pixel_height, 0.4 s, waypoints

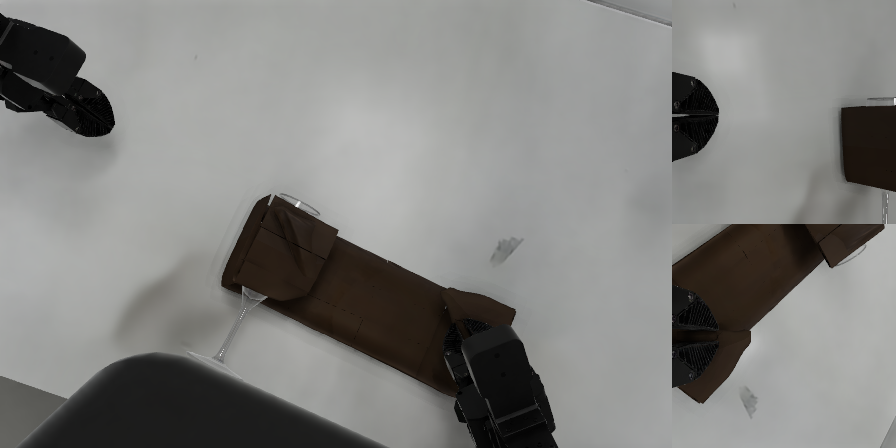R 143 895 37, -15 80 59, 93 -8 36, 9. L -275 892 284, 38 91 -19, -44 0 -90, 0. Camera 966, 0 98 18, 100 0 0

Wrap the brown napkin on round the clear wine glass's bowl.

R417303145507500514491 L099121074
